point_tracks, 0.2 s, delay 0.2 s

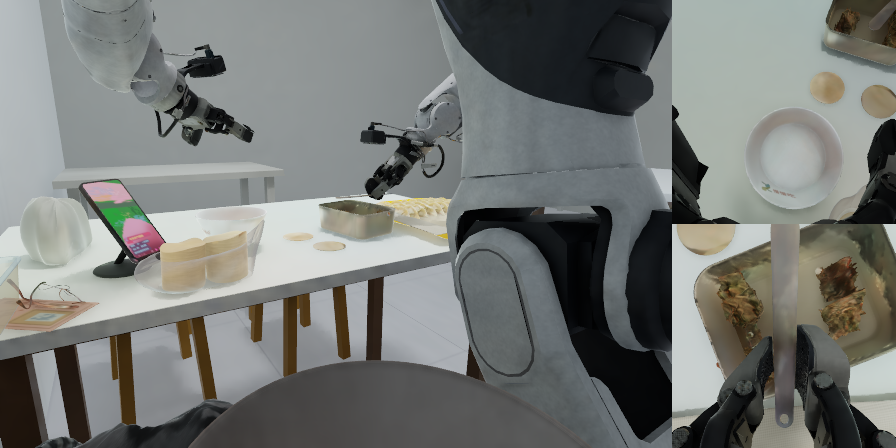R 90 -72 963, -65 75 -6, -33 -22 92, 16. L -222 -175 801, 41 31 86, 88 12 -46, 119. Camera 246, 0 -97 -23
0: (404.6, 157.7, 0.969)
1: (376.0, 195.5, 0.946)
2: (369.9, 193.3, 0.979)
10: (182.9, 104.1, 0.698)
11: (253.5, 138.6, 0.769)
12: (201.9, 137.3, 0.833)

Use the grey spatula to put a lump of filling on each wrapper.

0: (409.2, 154.3, 0.952)
1: (377.3, 191.7, 0.940)
2: (373.4, 189.9, 0.969)
10: (183.3, 104.4, 0.698)
11: (254.1, 139.0, 0.768)
12: (202.1, 137.7, 0.833)
